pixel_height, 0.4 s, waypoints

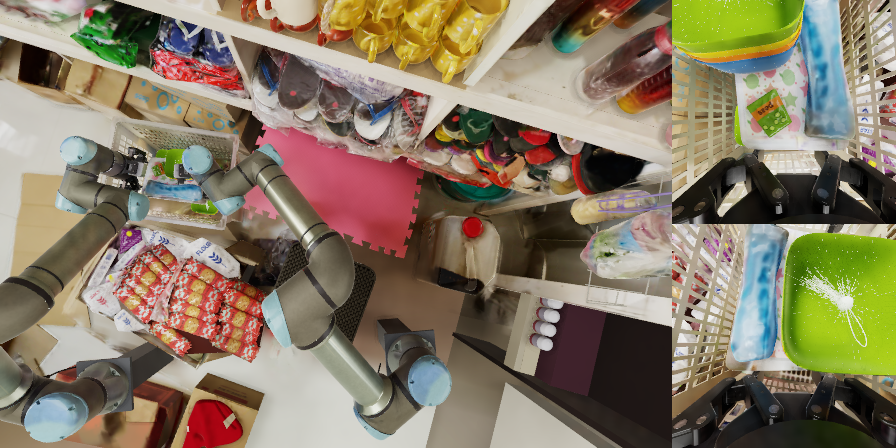R -376 1271 226, -18 98 0, 0 0 100, 76. L -593 1270 245, 11 99 -2, -18 0 -98, 77. Camera 1629, 4 100 7, 100 -4 0

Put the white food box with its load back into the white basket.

R212183341500500500499 L149177342500501500499
